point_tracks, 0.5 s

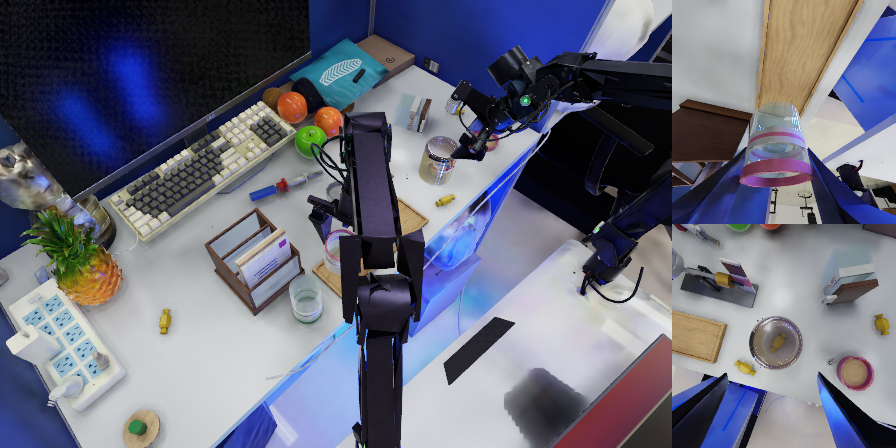R 274 -179 897, -44 28 85, 51 -71 49, 88. L 11 45 769, -19 71 68, 86 45 -23, 63. Camera 766, 0 -56 -83
0: (506.1, 113.3, 0.794)
1: (453.2, 157.1, 0.870)
2: (471.1, 126.8, 0.923)
10: (356.0, 199.9, 0.687)
11: (361.4, 258.8, 0.759)
12: (322.8, 238.3, 0.778)

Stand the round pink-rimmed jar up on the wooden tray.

0: (505.6, 112.9, 0.794)
1: (452.9, 156.8, 0.870)
2: (470.7, 126.5, 0.923)
10: (356.3, 201.8, 0.716)
11: (353.1, 256.6, 0.785)
12: (334.0, 246.9, 0.797)
